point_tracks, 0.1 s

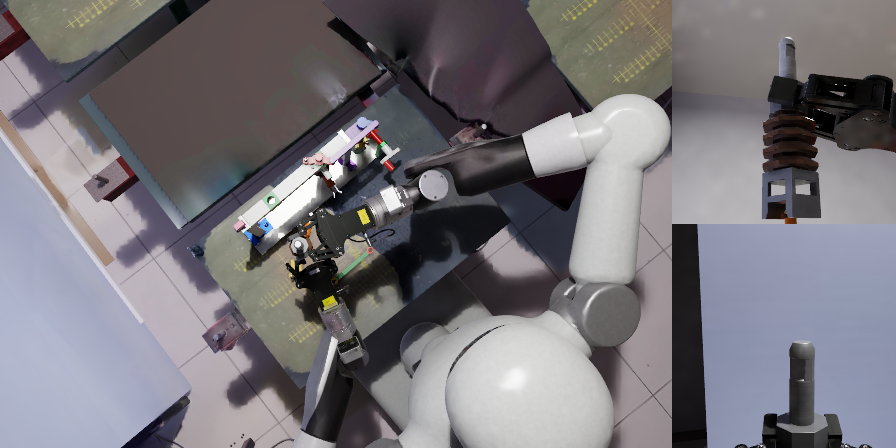R -59 37 958, -88 38 -29, -41 -91 8, 28. L -59 54 1088, -36 -83 -43, 91 -41 3, 14. Camera 1302, 0 -8 -100
0: (362.2, 219.1, 0.992)
1: (307.0, 258.2, 0.956)
2: (295.5, 232.7, 0.959)
10: (328.0, 299.5, 1.140)
11: (313.3, 248.4, 1.088)
12: (297.5, 255.6, 1.087)

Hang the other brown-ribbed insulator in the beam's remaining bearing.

0: (361.2, 219.7, 0.996)
1: (302.7, 251.1, 0.960)
2: (298.0, 240.5, 0.962)
10: (328.0, 299.6, 1.140)
11: (310.1, 249.9, 1.088)
12: (300.7, 254.1, 1.088)
